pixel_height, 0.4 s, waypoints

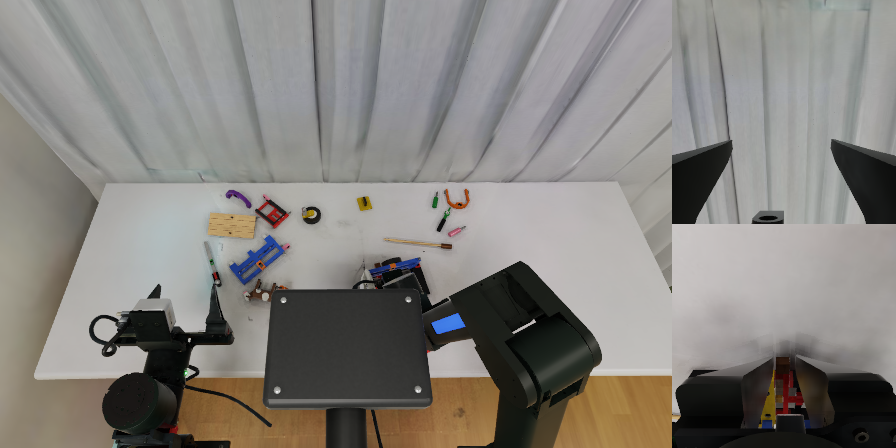R 130 836 272, -11 92 37, -96 0 -27, 20. L -238 579 229, -1 7 100, -100 0 -1, 84. Camera 852, 0 85 52, 100 0 0

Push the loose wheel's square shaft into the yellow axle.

R404301078505492506545
